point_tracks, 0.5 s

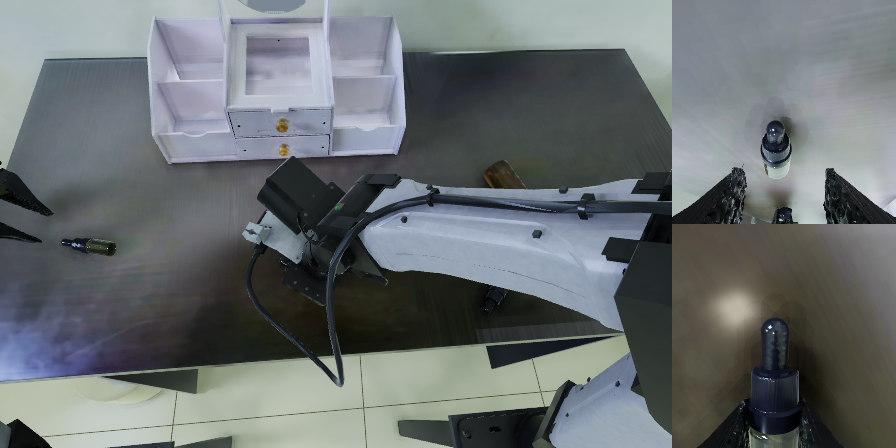R -42 72 576, -28 31 91, 43 -80 41, 23. L -424 1 546, 48 44 76, 15 -90 42, 41. Camera 567, 5 -44 -90
0: (329.4, 252.6, 0.467)
1: (301.3, 285.1, 0.567)
2: (314.6, 260.5, 0.585)
10: (-74.1, 180.1, 0.455)
11: (45.4, 205.7, 0.559)
12: (25.0, 244.3, 0.534)

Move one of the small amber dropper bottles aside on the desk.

0: (329.3, 252.6, 0.468)
1: (304.5, 278.2, 0.572)
2: (310.7, 266.7, 0.580)
10: (-72.7, 184.4, 0.454)
11: (47.6, 211.0, 0.555)
12: (26.4, 249.4, 0.528)
